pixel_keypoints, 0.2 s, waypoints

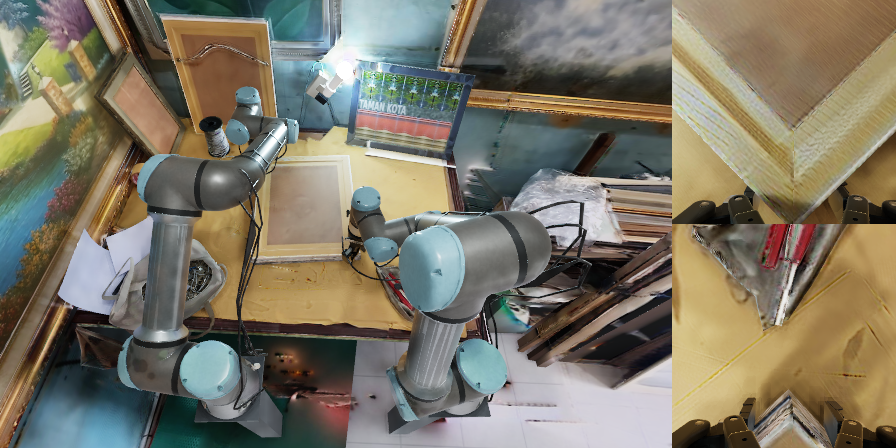R 68 106 1195, -4 56 83, -65 62 -44, 61. L -289 -237 1417, -1 58 81, -65 61 -45, 60. Camera 1053, 2 -57 -82

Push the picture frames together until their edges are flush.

R524519500530533503511563496 L422375501417420498437401503
